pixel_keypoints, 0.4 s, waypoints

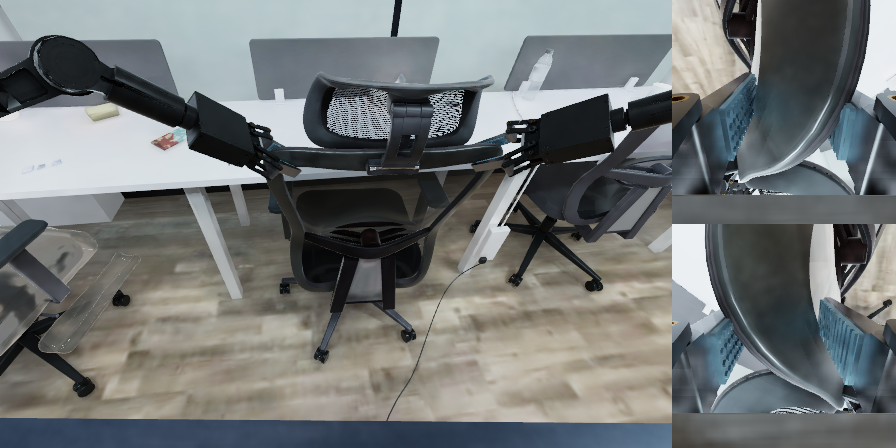R 313 -146 625, -65 9 76, -30 88 -36, 46. L -96 -128 606, 62 17 77, -31 -85 43, 39. Base. Camera 579, 2 -71 -70

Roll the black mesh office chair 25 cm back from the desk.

R719382469651391472648424475 L402385467451404470458433475
